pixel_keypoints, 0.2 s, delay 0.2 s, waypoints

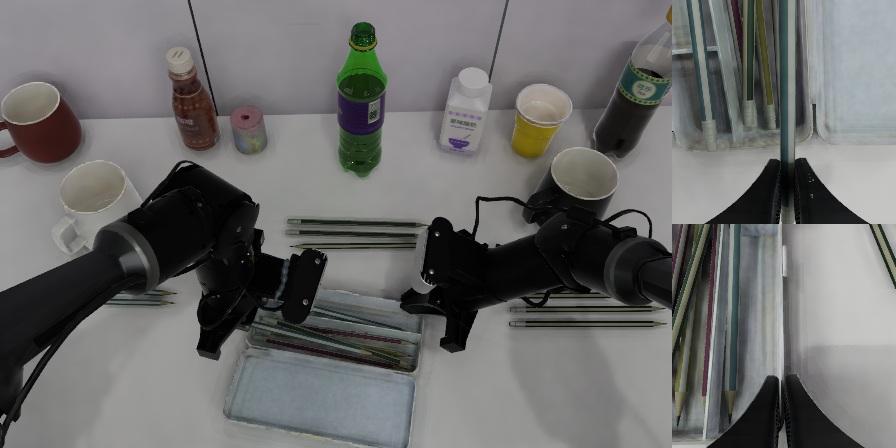R 91 94 754, -64 32 70, 19 -82 54, 2. L -105 106 707, 0 54 84, -26 82 -52, 6. Camera 713, -1 -55 -84

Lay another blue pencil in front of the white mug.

R655577498574626501577606498 L353556510371644512378620507
